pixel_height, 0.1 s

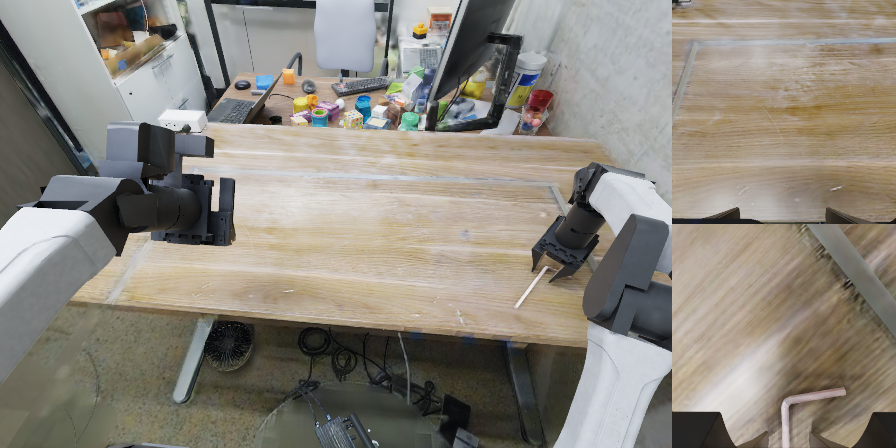R 439 608 426, 13 98 13, 68 1 -74, 35. L -217 422 377, 8 70 71, 99 -1 -11, 73. Camera 624, -1 72 69, 100 1 0

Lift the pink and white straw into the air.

R542275013499498501495 L210236202500500500500
